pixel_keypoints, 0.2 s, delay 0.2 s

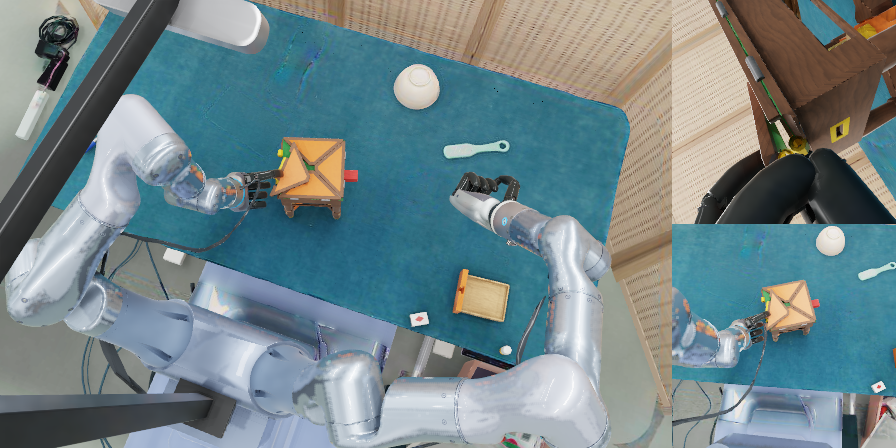R 293 -84 943, 67 -49 55, -51 24 83, 0, tips -15 94 103, -39 100 139, -39 76 93, -50 75 74, -64 75 60. L -117 -108 1139, 76 -54 36, -42 0 91, 13, tips 9 97 114, 33 107 145, 30 72 85, 43 78 70, 57 75 56. Camera 1224, 0 -30 -95

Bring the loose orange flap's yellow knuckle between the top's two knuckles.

R629477500t500500500i500499500 L402474498442421492444418503t500500500r500500500
